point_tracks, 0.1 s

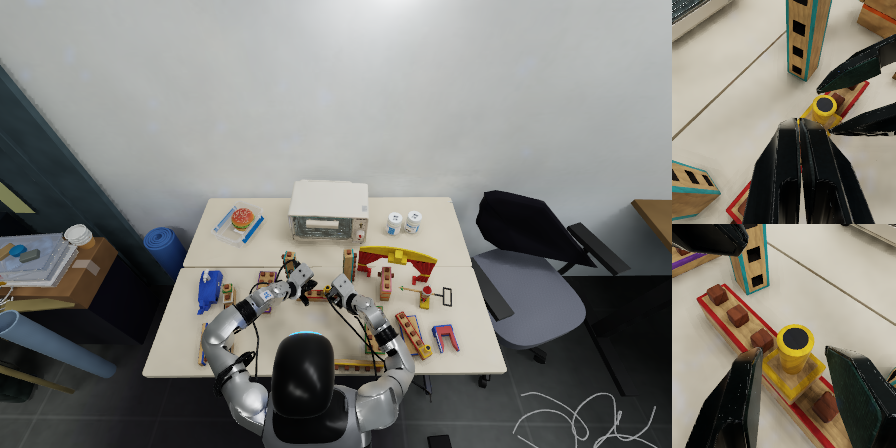R -20 226 1049, -67 -16 72, 66 -57 49, 34. L -70 196 1016, 64 -3 77, 61 62 -49, 1. Camera 1030, 1 -63 -78
0: (355.4, 302.5, 0.962)
1: (324.7, 295.9, 1.036)
2: (335.3, 285.1, 1.062)
10: (286.9, 290.5, 0.924)
11: (316.5, 285.8, 1.011)
12: (312.8, 281.2, 1.022)

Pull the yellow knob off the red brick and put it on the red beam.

0: (353.1, 301.9, 0.973)
1: (323.1, 295.4, 1.047)
2: (333.4, 284.8, 1.073)
10: (287.5, 288.0, 0.942)
11: (317.5, 287.2, 1.024)
12: (314.6, 282.3, 1.035)
